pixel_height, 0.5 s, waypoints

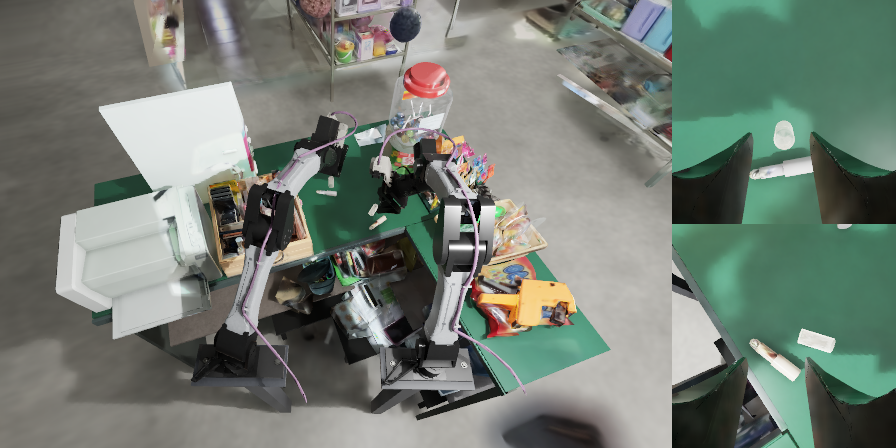R 145 833 603, -73 66 17, 23 1 97, 43. L 0 862 757, 23 75 62, 94 -1 -34, 42. Camera 937, 2 84 54, 100 -2 0

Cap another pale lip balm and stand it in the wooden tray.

R380204104500500500501 L331174060498501501501
